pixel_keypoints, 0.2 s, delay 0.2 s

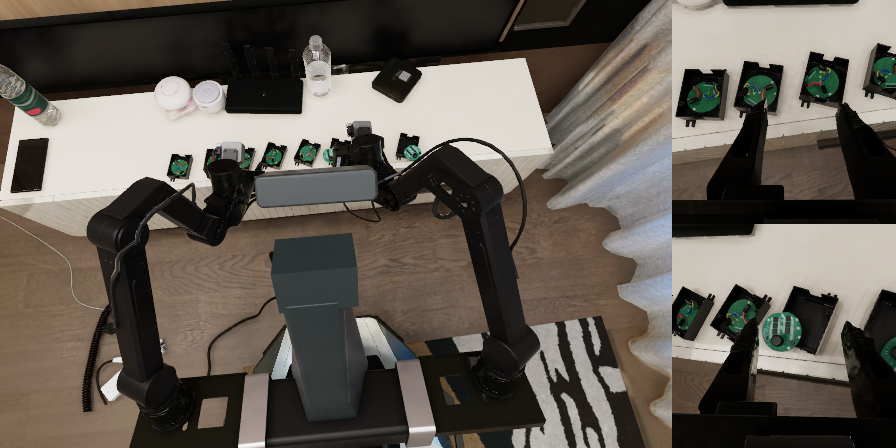R 26 -184 930, -32 -57 75, 94 -9 33, 54. L -208 -141 911, 4 -63 78, 100 3 -3, 50. Camera 1073, -1 -30 -95

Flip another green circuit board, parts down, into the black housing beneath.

R519421509486385503514392515 L385468475409424481382426478
